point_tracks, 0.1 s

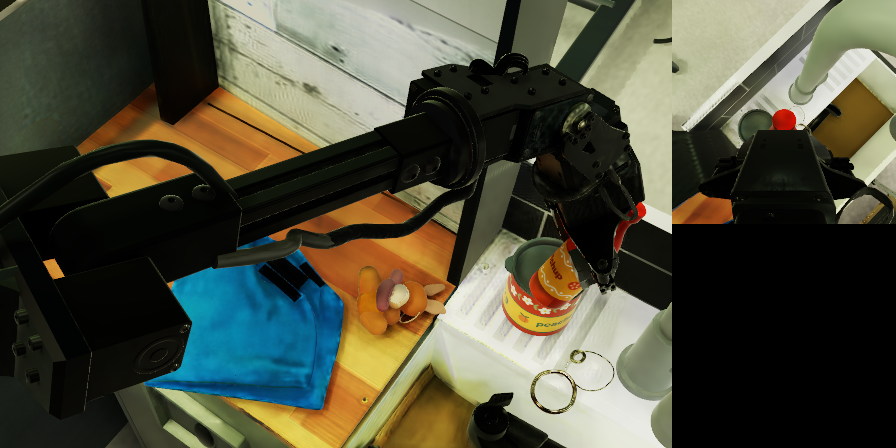R 171 16 569, 37 49 79, 19 79 -58, 26. Camera 620, 0 -59 -81
0: (559.0, 148.1, 0.474)
1: (574.9, 220.9, 0.582)
2: (599.2, 275.3, 0.555)

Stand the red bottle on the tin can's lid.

0: (551.1, 153.1, 0.478)
1: (581.7, 225.4, 0.580)
2: (596.6, 248.3, 0.569)
